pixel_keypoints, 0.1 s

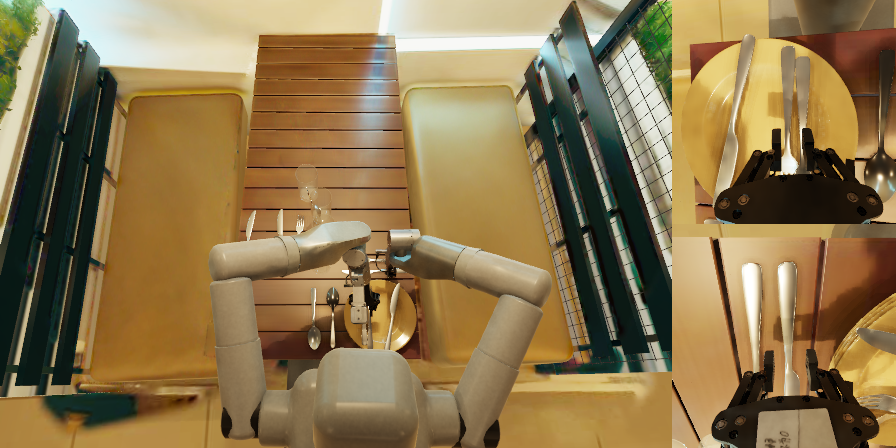R 171 141 1225, -1 38 92, 2 92 -38, 28. L 91 259 1113, 17 79 59, -98 8 17, 18. Camera 1231, 1 -39 -92

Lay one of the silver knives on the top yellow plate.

R558549507552553508553578505 L525588500525631499536630501
